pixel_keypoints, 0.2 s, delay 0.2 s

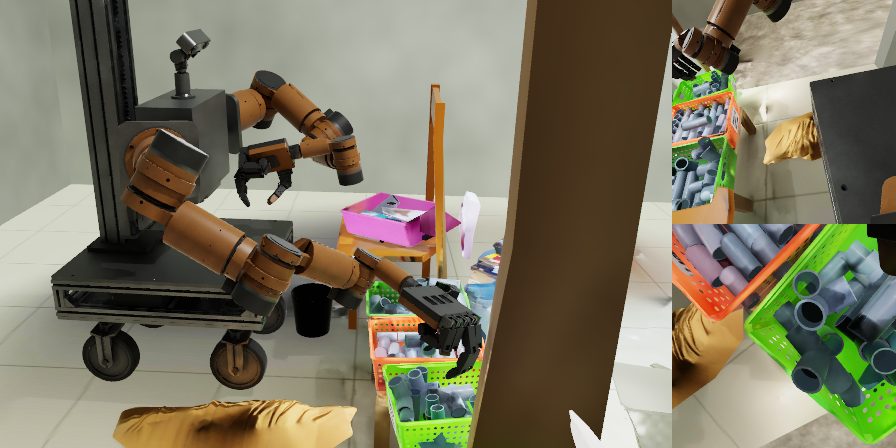R 260 311 1489, -6 92 38, -9 -38 92, 55, tips -94 -73 150, -107 -130 156, -83 -148 151, -37 -90 42, -19 -109 35. L -231 -73 1989, 5 98 -18, -88 -5 -48, 59, tips -94 72 150, -110 134 156, -83 148 152, -36 90 43, -18 109 35. Camera 973, 0 -94 -34

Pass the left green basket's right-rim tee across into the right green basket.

R620622495618703497610678493t500500500i500499500m500500500r500500500l500500500 L424408500414463501436466499t500500500i500500500m501499500r500500500l500500500
